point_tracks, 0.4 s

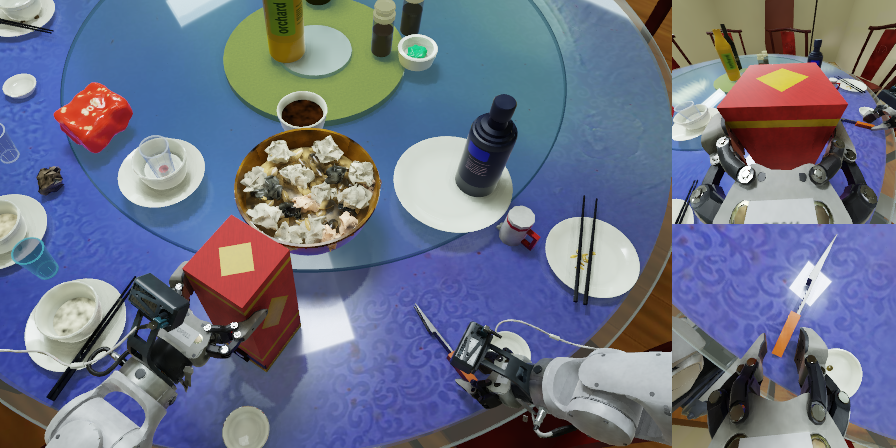R 216 245 880, -54 11 83, 53 -72 44, 38. L -142 83 728, 56 -71 43, 83 48 -29, 117. Camera 900, 0 -52 -85
0: (528.1, 382.9, 0.780)
1: (459.1, 387.7, 0.867)
2: (474.0, 358.0, 0.892)
10: (171.4, 356.4, 0.676)
11: (272.0, 311.0, 0.708)
12: (194.5, 259.8, 0.748)

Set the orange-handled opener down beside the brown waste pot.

0: (525.9, 383.9, 0.784)
1: (462.5, 378.2, 0.879)
2: (467.7, 368.1, 0.888)
10: (171.5, 356.3, 0.676)
11: (260.1, 303.0, 0.714)
12: (205.5, 266.9, 0.742)
